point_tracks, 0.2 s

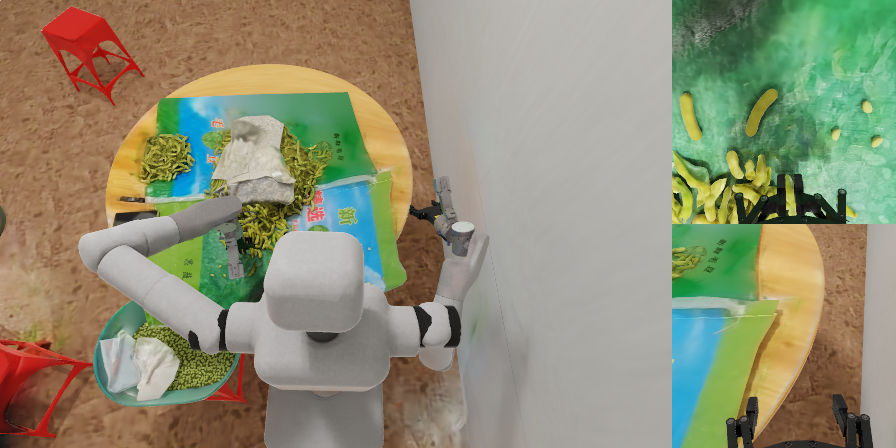R 294 -59 1254, -22 -41 89, 96 -23 14, 70. L -321 90 1280, -2 46 89, -98 17 -11, 8. Camera 1212, 2 -45 -89
0: (440.3, 220.6, 1.148)
1: (411.0, 209.3, 1.248)
2: (435.9, 203.4, 1.260)
10: (235.0, 235.4, 1.173)
11: (238.5, 251.1, 1.279)
12: (246.7, 249.6, 1.282)

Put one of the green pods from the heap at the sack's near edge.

10: (234.0, 234.5, 1.162)
11: (238.0, 250.3, 1.267)
12: (245.8, 248.9, 1.270)
